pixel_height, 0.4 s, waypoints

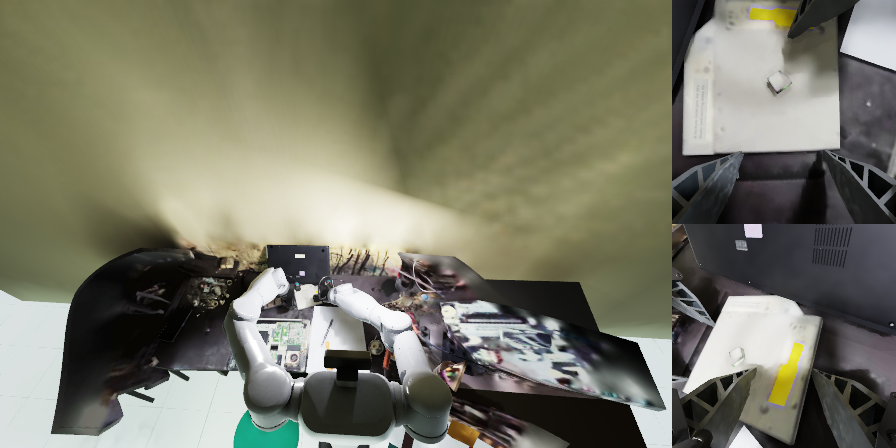R -118 1295 665, -55 73 39, 80 34 50, 45. L -239 1301 636, 25 97 7, 28 0 -96, 65. Camera 1315, -1 74 67, 100 2 0

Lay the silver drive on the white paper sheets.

R312297024499500501499 L298300017500500500501
